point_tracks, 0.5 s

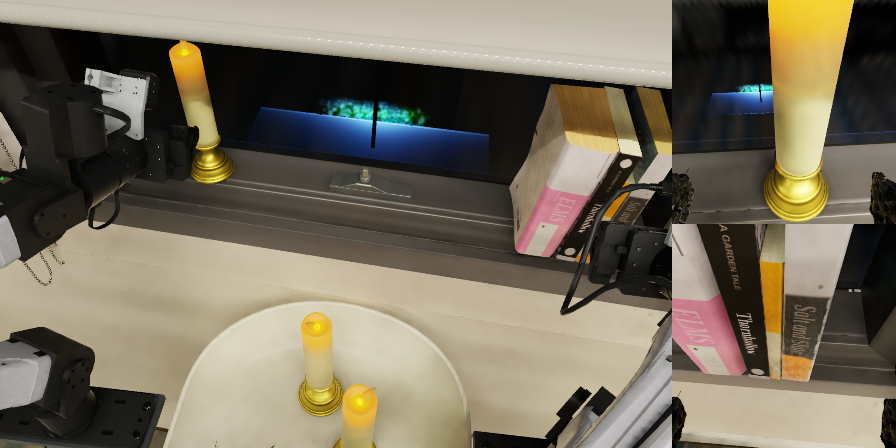R 342 22 586, 8 -26 96, 99 12 -5, 94. L -235 -129 703, 23 -48 85, 97 20 -15, 88. Camera 683, 0 -66 -75
0: (699.9, 281.9, 0.470)
1: (585.9, 237.6, 0.589)
2: (688.3, 249.5, 0.583)
10: (110.9, 163.0, 0.601)
11: (200.4, 136.5, 0.695)
12: (128.0, 123.1, 0.711)

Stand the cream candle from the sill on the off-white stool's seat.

10: (111.1, 154.2, 0.598)
11: (200.1, 122.8, 0.687)
12: (127.4, 111.0, 0.704)
